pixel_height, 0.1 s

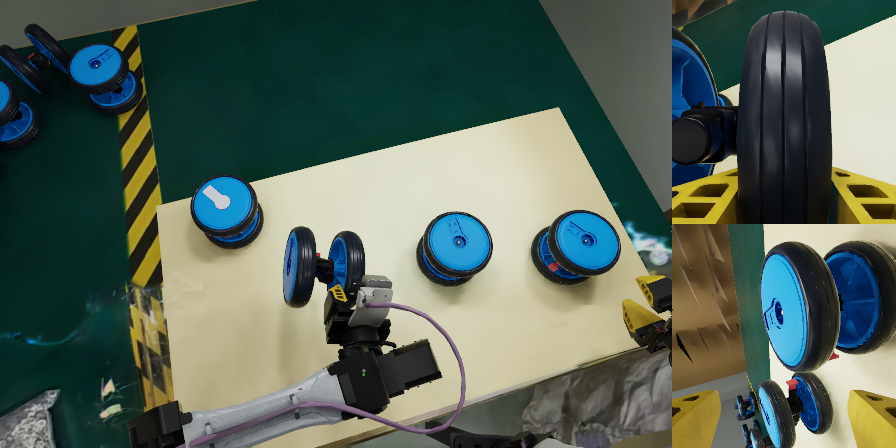R 549 786 163, -30 43 85, 12 90 -41, 66. L 23 741 156, -15 47 87, 96 30 1, 33. Camera 956, 0 93 36, 100 0 0

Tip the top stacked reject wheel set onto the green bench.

R637294169500500500501 L350252256500481466467
